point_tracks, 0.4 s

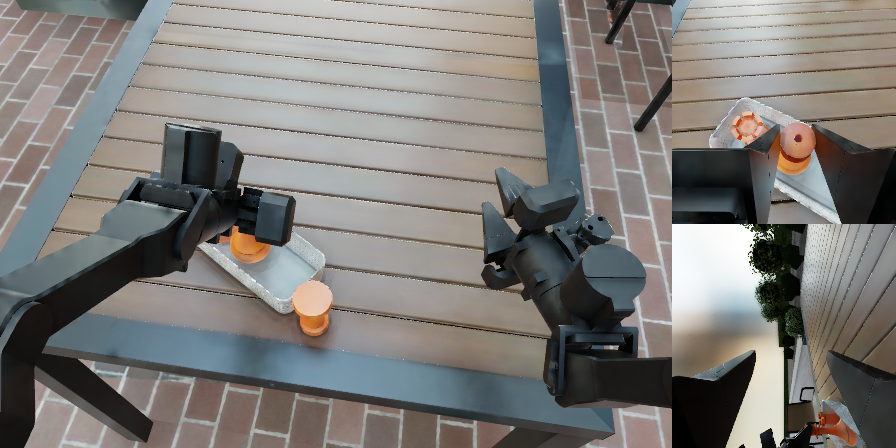R 199 -38 658, -32 -79 52, 0 55 83, 65. L -134 -32 729, 16 -18 97, 97 20 -12, 24. Camera 728, 0 -55 -83
0: (546.2, 274.4, 0.596)
1: (504.4, 172.0, 0.623)
2: (487.2, 213.0, 0.694)
10: (203.8, 215.2, 0.612)
11: (253.8, 203.7, 0.726)
12: (223.7, 197.7, 0.731)

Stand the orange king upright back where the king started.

0: (546.4, 274.3, 0.596)
1: (504.7, 171.9, 0.623)
2: (487.4, 213.0, 0.694)
10: (199.3, 202.5, 0.592)
11: (247.1, 191.9, 0.706)
12: (224.8, 187.5, 0.710)
